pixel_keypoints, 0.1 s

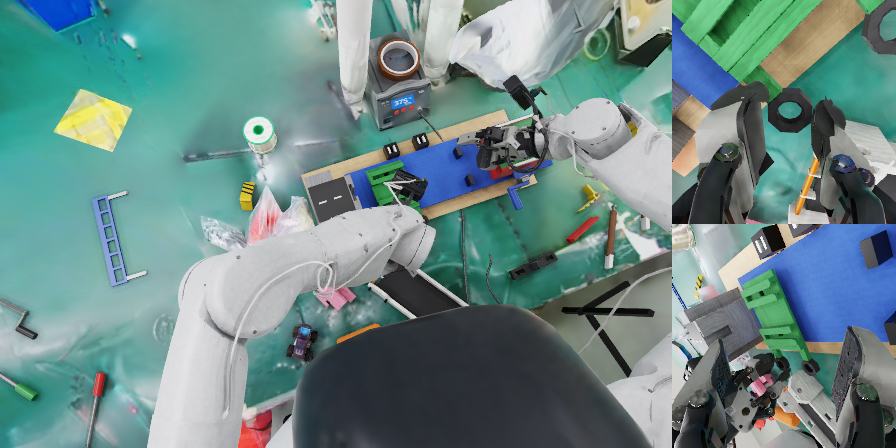R 274 -155 957, -67 -3 74, 70 32 64, 70. L 121 18 1013, 7 -3 100, 91 41 -6, 26. Camera 1044, 0 -22 -98

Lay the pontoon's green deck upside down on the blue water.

R690379500622373500644401500 L558518506560517506552511505
